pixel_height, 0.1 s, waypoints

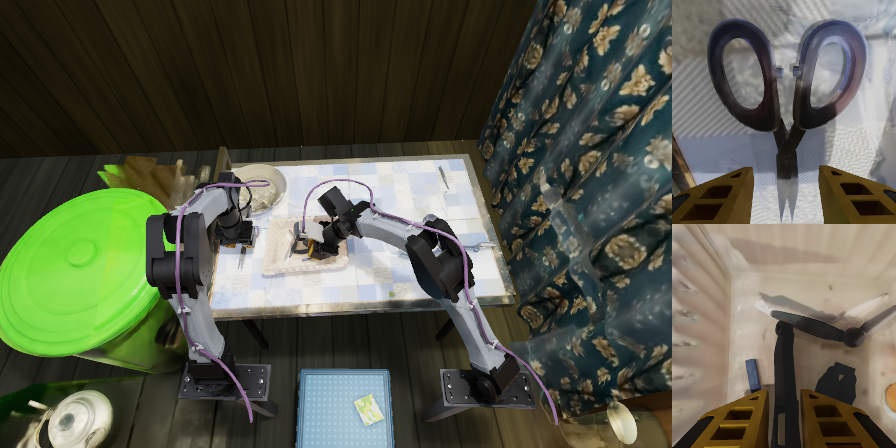R -83 904 494, -64 77 -4, -7 0 100, 15. L -287 897 513, 0 100 1, 100 0 -3, 35. Camera 926, -1 84 54, 100 1 0

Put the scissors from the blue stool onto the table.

R312250022500502500485 L237237088499500500501
